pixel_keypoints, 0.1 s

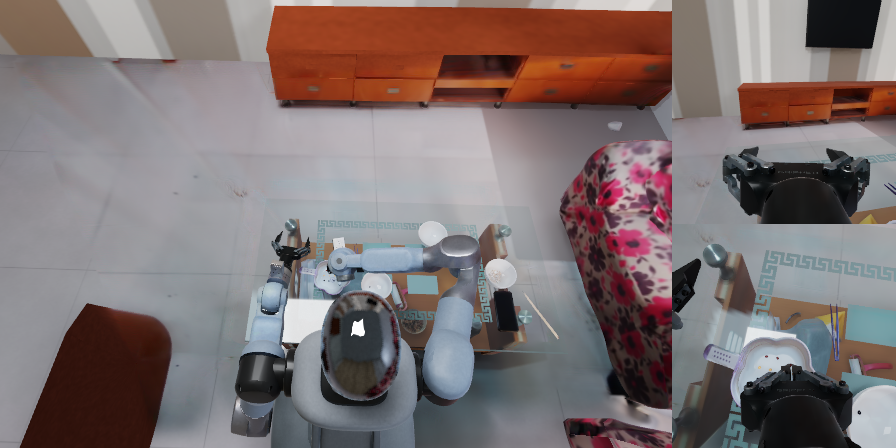R 8 180 1426, -5 21 98, 99 -12 8, 4. L -155 37 1391, 18 -69 70, 98 18 -8, 103. Camera 1384, 1 -48 -88

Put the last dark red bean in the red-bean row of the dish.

R503565517500568516503568515
